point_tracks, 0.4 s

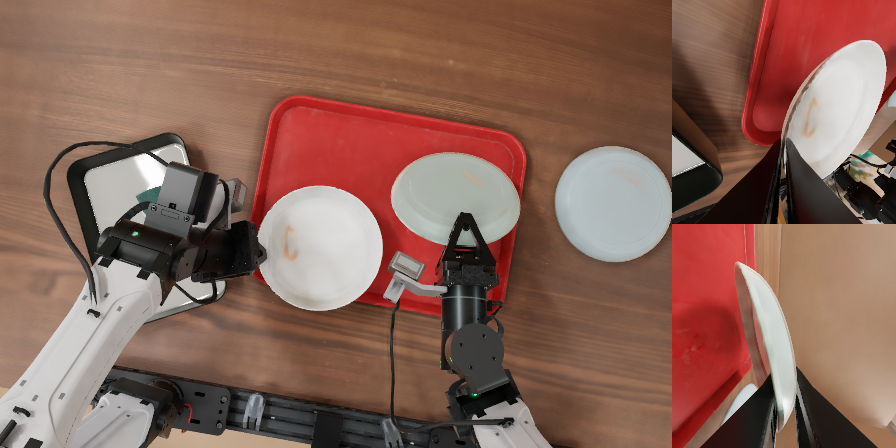R 172 -1 713, 7 -96 26, -3 -26 -96, 14. L -112 45 774, 47 10 88, 87 -21 -44, 5. Camera 842, 0 -6 -100
0: (464.0, 313.7, 0.682)
1: (462.0, 226.6, 0.730)
2: (467.2, 219.9, 0.697)
10: (201.9, 250.1, 0.669)
11: (266.1, 253.2, 0.768)
12: (252.0, 256.4, 0.779)

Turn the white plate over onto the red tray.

0: (464.8, 312.1, 0.687)
1: (460.7, 224.8, 0.730)
2: (463.8, 220.7, 0.711)
10: (171.2, 237.2, 0.638)
11: (243.0, 240.3, 0.737)
12: (232.0, 243.2, 0.746)
